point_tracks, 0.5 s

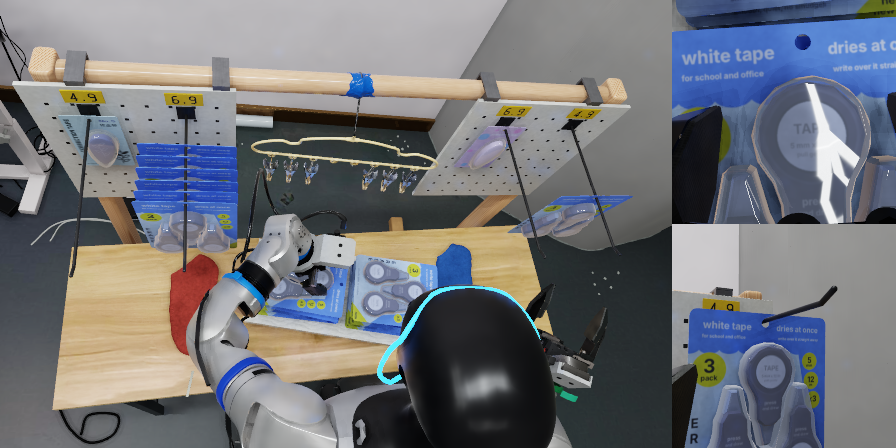R 352 116 714, 41 -90 -15, 91 41 0, 80. L -19 94 888, 38 46 80, -12 88 -45, 64. Camera 939, 19 -41 -89
0: (537.3, 372.8, 0.731)
1: (544.8, 288.9, 0.714)
2: (606.7, 317.0, 0.714)
10: (296.3, 247.4, 0.792)
11: (322.7, 297.0, 0.869)
12: (328.5, 254.4, 0.907)

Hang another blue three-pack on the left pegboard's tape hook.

0: (537.2, 372.7, 0.732)
1: (544.9, 288.8, 0.714)
2: (606.7, 317.0, 0.714)
10: (295.6, 250.9, 0.803)
11: (321.2, 298.6, 0.881)
12: (327.0, 258.9, 0.917)
